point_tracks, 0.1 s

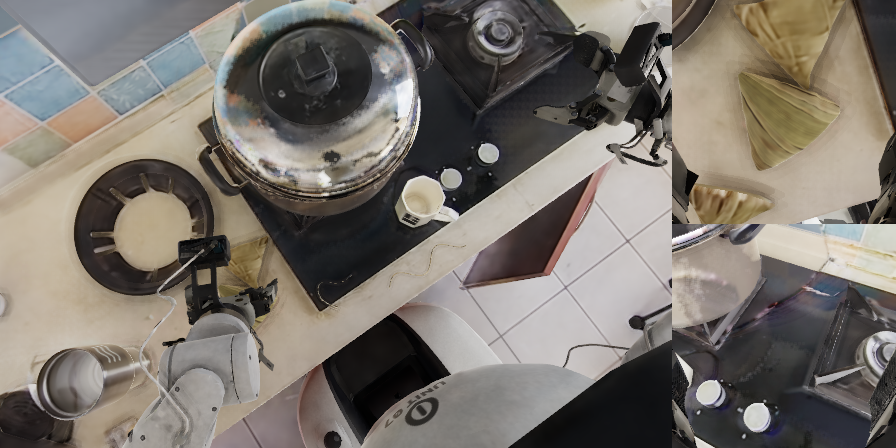R 315 -218 662, -82 -44 37, 52 -84 15, 120. L -167 110 752, -11 -24 96, 98 -16 7, 120. Camera 870, 0 -19 -98
0: (639.8, 102.4, 0.617)
1: (530.0, 113.2, 0.652)
2: (573.3, 36.9, 0.673)
10: (226.0, 323.7, 0.636)
11: (277.3, 283.5, 0.757)
12: (192.7, 298.0, 0.747)

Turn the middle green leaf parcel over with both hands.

0: (639.9, 102.2, 0.617)
1: (530.1, 112.8, 0.651)
2: (573.5, 36.5, 0.672)
10: (236.8, 323.1, 0.663)
11: (281.4, 286.8, 0.787)
12: (200.5, 306.8, 0.772)
